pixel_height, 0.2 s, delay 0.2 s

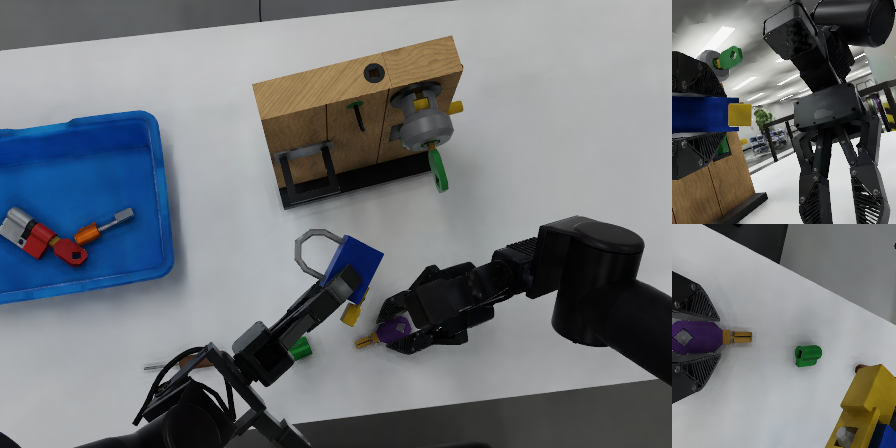R 79 1159 108, -57 79 -22, -37 -1 93, 29. L 12 1014 158, 74 -2 67, -20 95 24, 28. Camera 1178, 0 98 22, 100 0 0

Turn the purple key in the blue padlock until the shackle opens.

R395329040500500500471 L320297184498487492472
